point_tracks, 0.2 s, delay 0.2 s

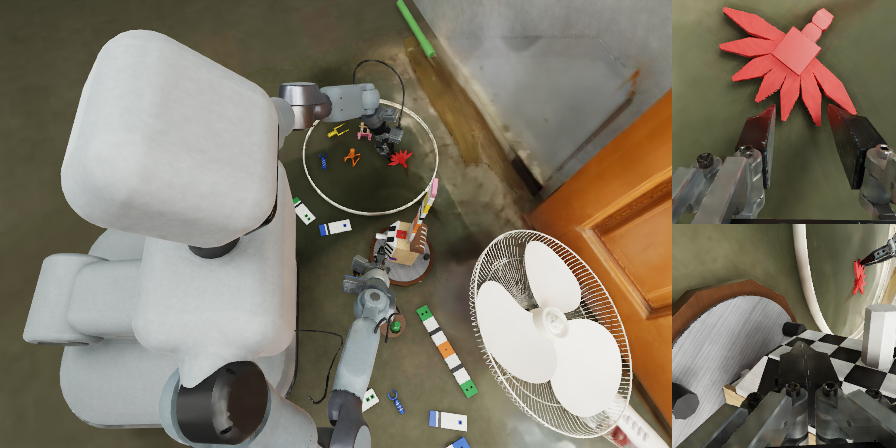R 150 77 1247, 20 -49 85, 13 -84 -52, 0. L 214 -266 1480, 40 49 78, -36 86 -35, 34. Camera 1290, 0 -38 -93
0: (378.1, 269.1, 1.145)
1: (381.5, 249.9, 1.252)
2: (382.6, 245.0, 1.242)
10: (381.6, 134.8, 1.387)
11: (389.0, 161.1, 1.471)
12: (393.4, 150.0, 1.490)

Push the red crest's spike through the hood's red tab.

10: (381.3, 136.0, 1.395)
11: (388.4, 162.1, 1.479)
12: (392.9, 150.8, 1.498)
